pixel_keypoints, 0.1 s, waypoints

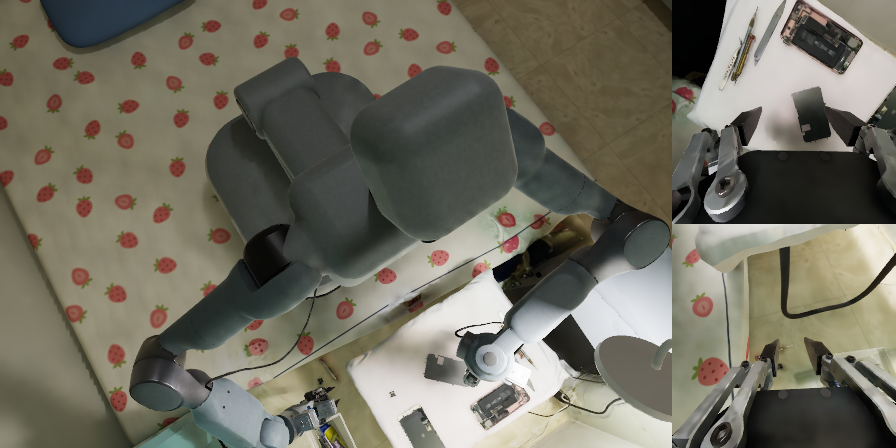R -4 509 1273, 53 -2 85, 37 91 -21, 36. L 371 361 1122, 23 33 92, -47 86 -19, 84. Camera 1516, 0 -22 -98

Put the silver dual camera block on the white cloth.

R461761581475727580483756580 L645702500631734499648676501
